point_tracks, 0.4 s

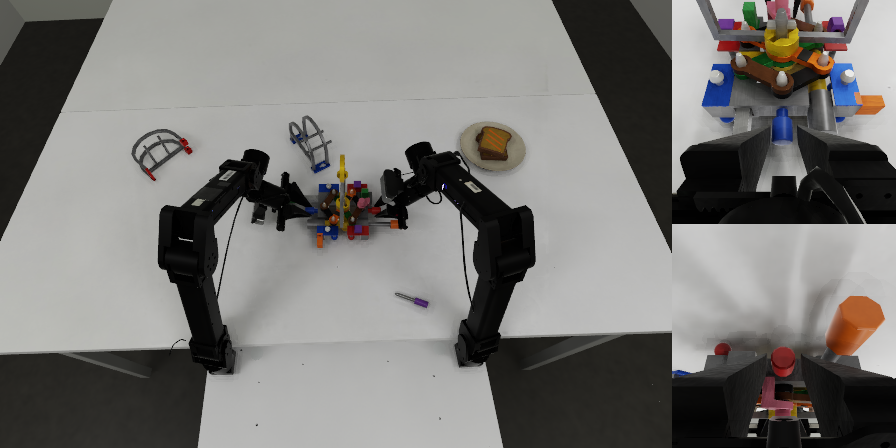R 114 -36 1016, -62 38 69, 0 87 -49, 30. L -75 -37 1018, 78 31 54, -2 87 -48, 26. Camera 908, -2 -49 -87
0: (413.4, 190.2, 0.934)
1: (378.6, 202.2, 1.029)
2: (379.6, 218.5, 1.004)
10: (268.2, 193.9, 0.953)
11: (307.3, 217.7, 1.007)
12: (308.2, 202.7, 1.030)

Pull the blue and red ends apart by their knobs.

0: (412.7, 191.0, 0.936)
1: (377.9, 203.3, 1.030)
2: (378.6, 217.9, 1.008)
10: (268.9, 194.0, 0.954)
11: (308.0, 216.9, 1.009)
12: (308.8, 203.5, 1.029)
